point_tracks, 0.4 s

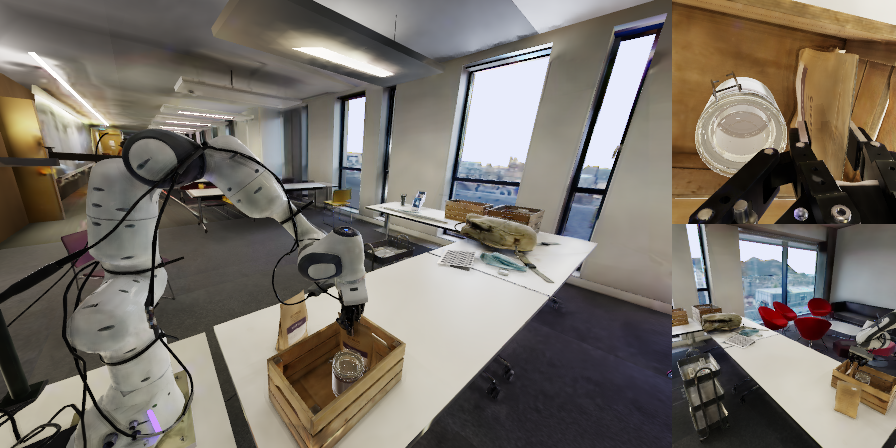R 55 330 767, 8 92 39, 59 -36 72, 31. Camera 684, 3 -96 -26
0: (351.2, 298.2, 0.720)
1: (348.9, 334.1, 0.748)
2: (357.7, 323.3, 0.785)

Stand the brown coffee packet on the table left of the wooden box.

0: (351.3, 298.2, 0.723)
1: (352.0, 330.0, 0.765)
2: (355.5, 325.6, 0.779)
